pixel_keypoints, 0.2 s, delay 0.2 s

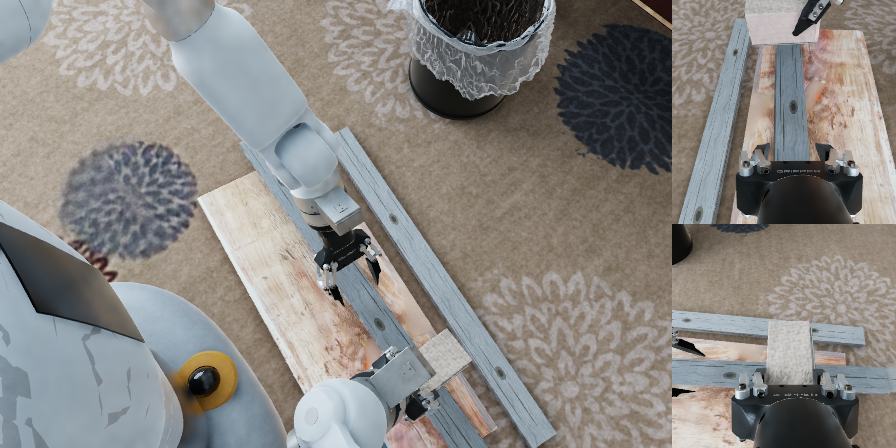R 127 222 970, 41 4 91, 59 75 -30, 59. L 39 114 1094, 28 71 65, -83 51 -21, 67. Camera 1128, 0 -37 -93

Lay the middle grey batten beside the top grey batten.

R560747499572697497600754501 L505529499518609505530598494
